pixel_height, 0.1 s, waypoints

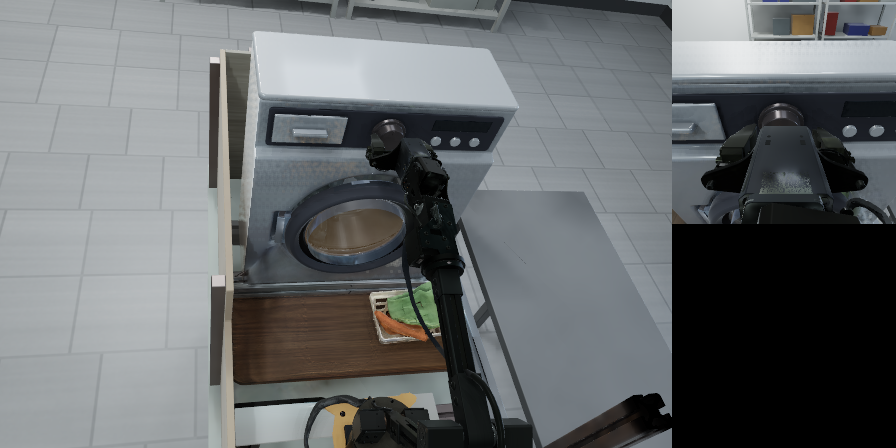R 179 499 550, -13 27 95, 99 0 14, 55. Camera 927, 15 77 62, 98 -19 0

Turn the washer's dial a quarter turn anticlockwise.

R391143425498499500445
